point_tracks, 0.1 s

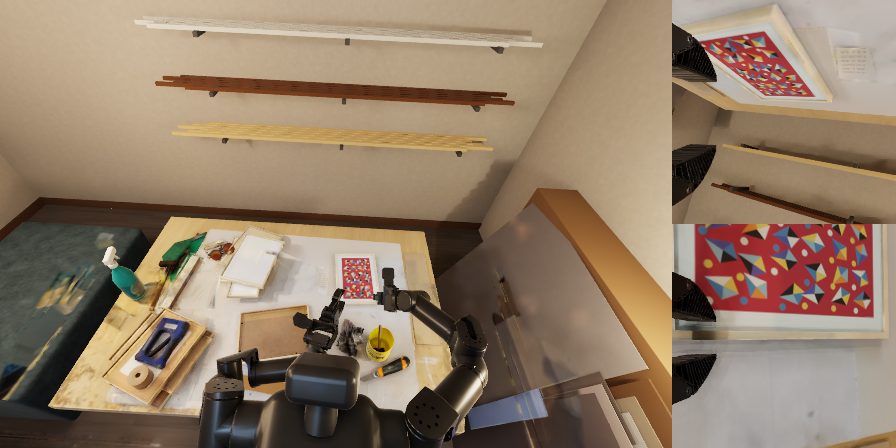R 212 347 1366, -4 21 98, 100 2 3, 29. L 23 307 1209, 36 -42 84, -2 -90 -44, 57. Camera 1241, 4 -70 -71
0: (385.8, 297.9, 1.249)
1: (375.5, 296.9, 1.365)
2: (385.7, 297.0, 1.367)
10: (331.0, 316.5, 1.109)
11: (341.4, 289.6, 1.192)
12: (341.6, 304.0, 1.226)

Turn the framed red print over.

0: (385.9, 298.7, 1.250)
1: (376.0, 297.8, 1.367)
2: (385.5, 297.9, 1.368)
10: (330.9, 316.4, 1.109)
11: (341.4, 289.5, 1.192)
12: (341.6, 304.0, 1.226)
